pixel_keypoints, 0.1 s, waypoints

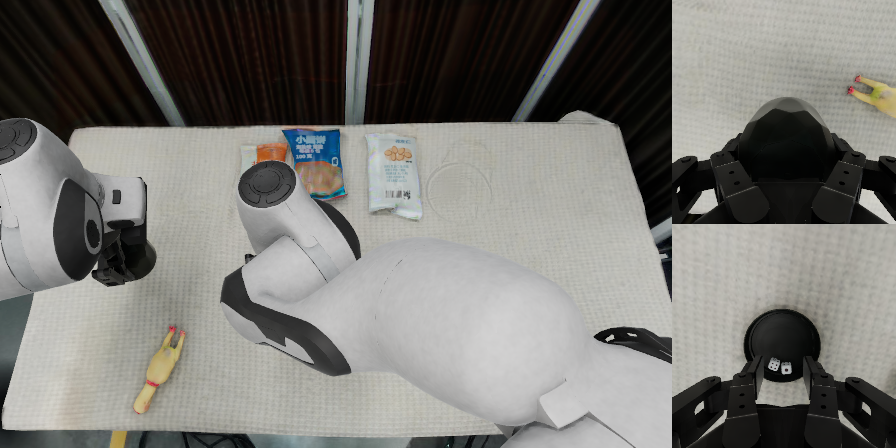R -83 84 859, -1 40 92, 99 -14 7, 36. L -343 49 788, -1 41 91, 15 90 -40, 67. Camera 883, 1 -40 -92

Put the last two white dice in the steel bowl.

R448542515437576516471571514 L260501500292576504293515497
